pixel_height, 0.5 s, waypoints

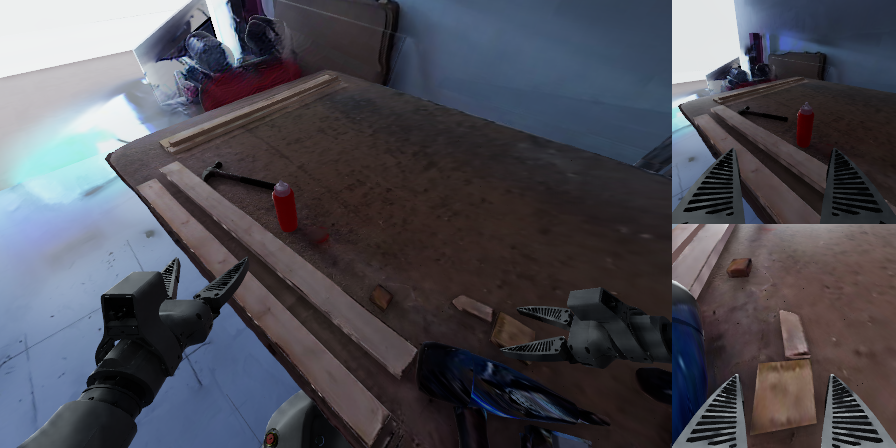R 409 621 238, -44 82 37, 64 0 77, 110. L -233 422 286, 0 36 93, 100 -1 1, 119. Base. Camera 660, 0 74 68, 100 0 0

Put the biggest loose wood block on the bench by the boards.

R514333025500502500464 L211264238 B500500500
